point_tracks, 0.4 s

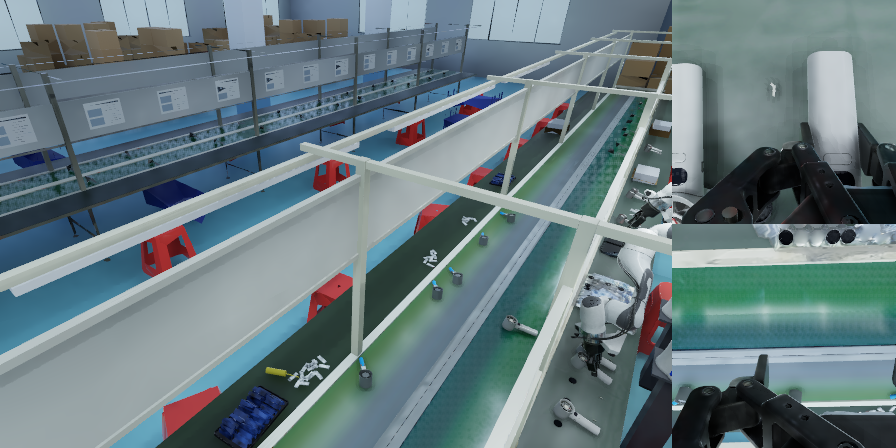R 1542 16 2113, -36 64 68, -64 36 -68, 88. L 1116 634 1719, 23 93 27, -69 35 -63, 35. Camera 1449, 0 -87 -49
0: (647.8, 211.9, 2.032)
1: (629.1, 223.3, 2.150)
2: (626.2, 230.7, 2.077)
10: (594.2, 347.7, 1.686)
11: (593.7, 375.2, 1.701)
12: (597.4, 367.7, 1.736)

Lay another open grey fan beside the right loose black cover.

10: (590.1, 351.0, 1.689)
11: (593.5, 376.0, 1.711)
12: (594.5, 373.1, 1.725)
